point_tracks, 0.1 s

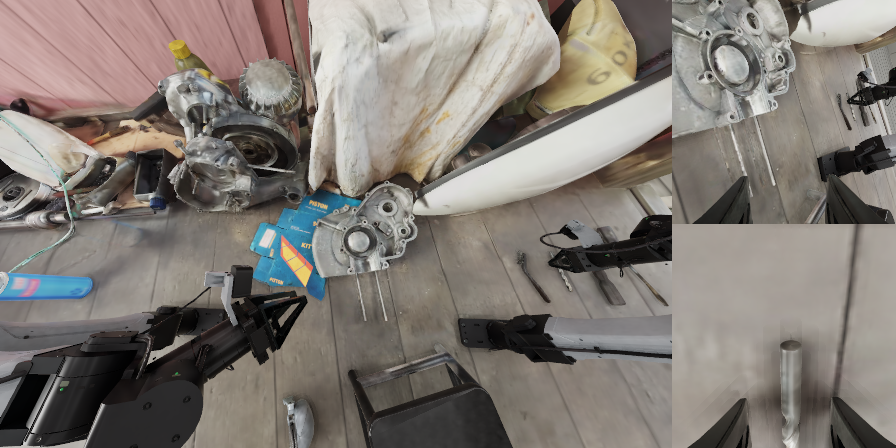R 689 117 577, 1 35 94, 99 -13 4, 41. L -75 135 336, 73 -31 60, 61 -8 -79, 39. Camera 612, -2 -34 -94
0: (614.4, 254.3, 0.465)
1: (551.1, 263.4, 0.576)
2: (569.8, 260.6, 0.578)
10: (219.5, 347.2, 0.264)
11: (301.4, 303.9, 0.313)
12: (287.2, 296.1, 0.359)

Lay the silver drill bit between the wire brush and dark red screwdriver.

0: (626.2, 252.6, 0.445)
1: (558.0, 262.2, 0.557)
2: (577.6, 259.3, 0.559)
10: (219.5, 347.1, 0.264)
11: (301.4, 303.8, 0.313)
12: (287.1, 296.0, 0.360)
